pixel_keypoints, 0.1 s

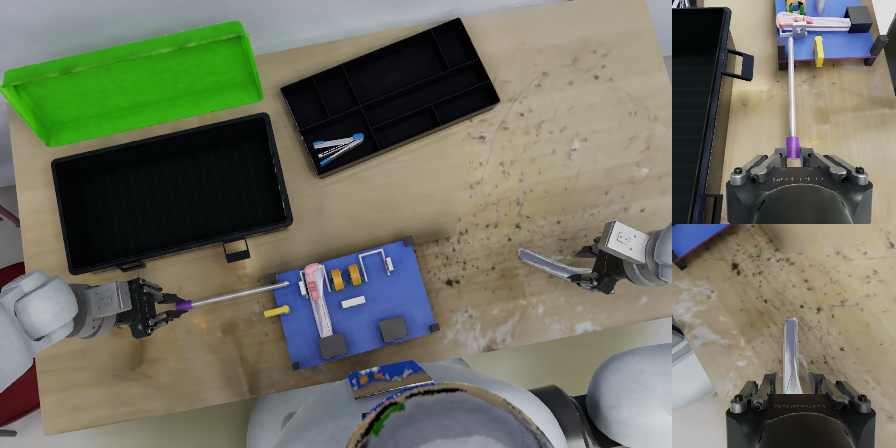R 395 71 1292, -23 10 97, 38 -91 18, 37. L -254 137 1296, 49 7 87, 22 96 -20, 16. Camera 1343, 0 -20 -98

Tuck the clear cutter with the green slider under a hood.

R763554517715587515728533516 L296626500349631501347614499
